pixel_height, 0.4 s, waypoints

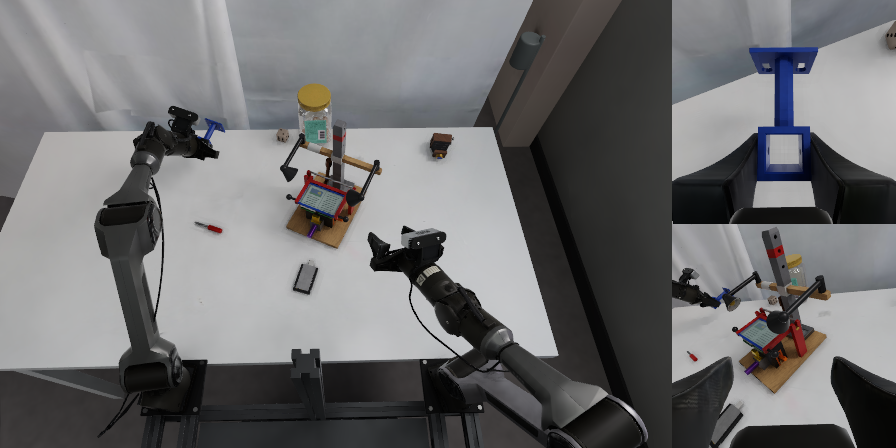R 119 747 405, -44 33 84, 89 29 35, 77. L -362 873 752, 17 77 62, 94 6 -34, 36. Camera 951, 1 87 50, 100 -1 0

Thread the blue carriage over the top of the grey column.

R390235204497502502501 L202142094504500504464
